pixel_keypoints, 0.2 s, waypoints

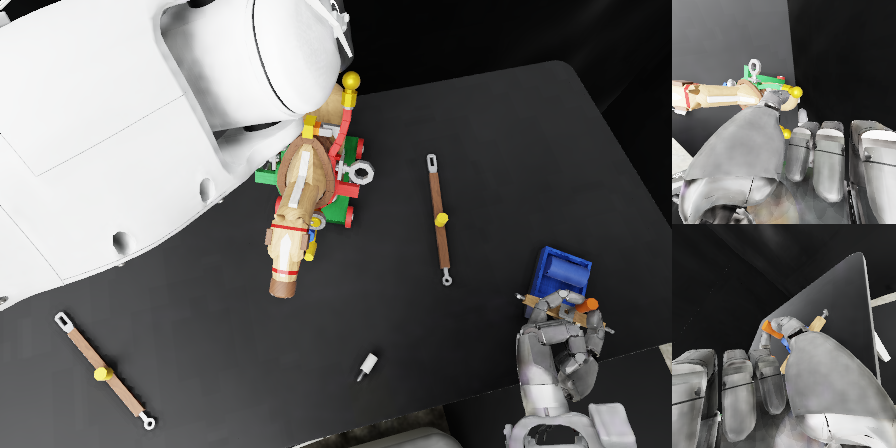R 348 114 601, 74 -66 11, 66 70 -25, 11, tips -36 -91 190, -35 -109 191, -18 -80 94, 2 -81 88, 23 -81 82. L -56 -172 473, -47 -16 87, 68 -70 23, 32, tips -41 80 195, -40 119 195, -17 77 97, 3 78 91, 24 78 85. Camera 727, 0 -34 -94

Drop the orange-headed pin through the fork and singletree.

R689714506743616500754632505t500500500l500500500 L500231500467241501431288499t500500500i500499500l500500500
